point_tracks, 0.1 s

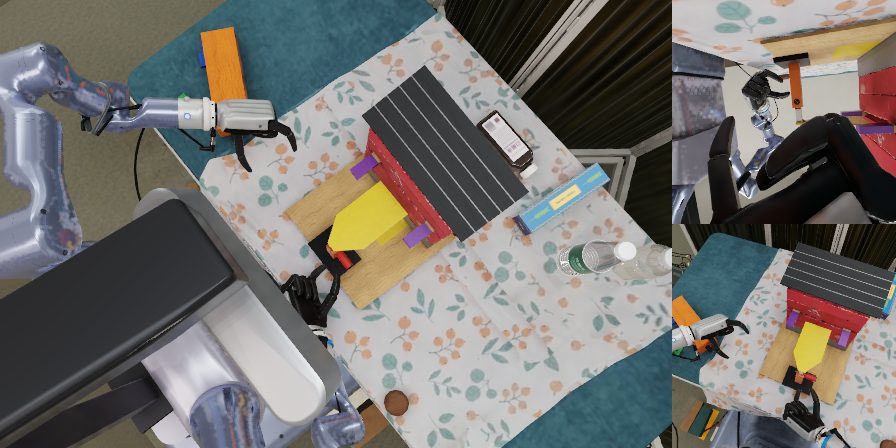R -13 98 1038, 68 -70 20, -57 -33 75, 37, tips -36 65 130, -37 123 136, -33 84 80, -50 84 71, -68 90 65. L -130 -138 1030, 45 89 11, 90 -44 -3, 92, tips 46 37 129, 49 143 140, 39 83 80, 54 85 69, 70 91 59. Camera 1108, 0 -16 -99
0: (289.0, 314.2, 1.014)
1: (337.5, 277.1, 1.017)
2: (322.1, 265.9, 1.060)
3: (-0.036, 0.065, 0.130)
4: (-0.037, 0.123, 0.136)
5: (-0.033, 0.084, 0.080)
6: (-0.050, 0.084, 0.071)
7: (-0.068, 0.090, 0.065)
10: (245.4, 103.2, 1.017)
11: (296.8, 144.5, 1.028)
12: (248.4, 168.9, 1.032)
13: (0.046, 0.037, 0.129)
14: (0.049, 0.143, 0.140)
15: (0.039, 0.083, 0.080)
16: (0.054, 0.085, 0.069)
17: (0.070, 0.091, 0.059)

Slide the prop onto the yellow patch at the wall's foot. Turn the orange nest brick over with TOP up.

0: (285.5, 309.5, 1.010)
1: (337.6, 276.4, 1.020)
2: (318.7, 261.9, 1.063)
10: (238.0, 88.5, 1.008)
11: (289.9, 131.8, 1.038)
12: (237.8, 155.1, 1.043)
